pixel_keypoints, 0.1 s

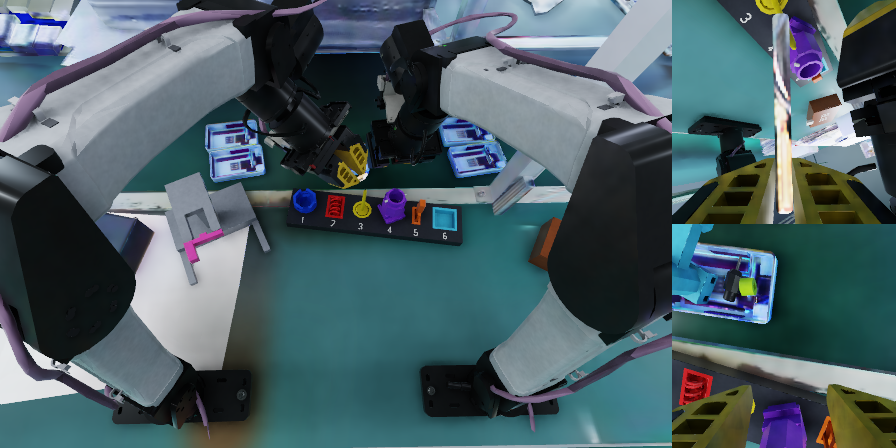R 99 -115 599, -11 21 97, 98 -13 13, 46. L 26 -71 476, 64 48 59, 54 -83 9, 9. Camera 590, 0 -41 -91

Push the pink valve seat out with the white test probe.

R578354500537407499575401500 L461367451524441475515458482
